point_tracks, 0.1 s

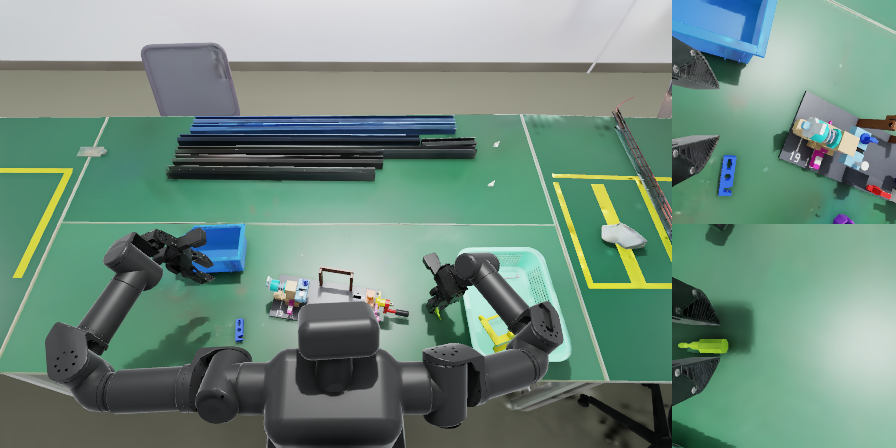R 356 292 1415, 1 52 86, 94 -31 18, 31. L -399 151 1270, 41 41 81, 24 81 -53, 44. Camera 1384, -1 -54 -84
0: (445.0, 294.6, 1.312)
1: (430.8, 309.6, 1.410)
2: (443.8, 304.6, 1.419)
10: (181.8, 259.2, 1.172)
11: (210.2, 281.1, 1.253)
12: (208.7, 263.2, 1.287)

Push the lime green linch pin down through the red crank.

0: (444.9, 295.1, 1.314)
1: (430.7, 310.1, 1.413)
2: (444.0, 305.0, 1.422)
10: (181.8, 259.2, 1.172)
11: (210.2, 281.2, 1.253)
12: (208.7, 263.2, 1.287)
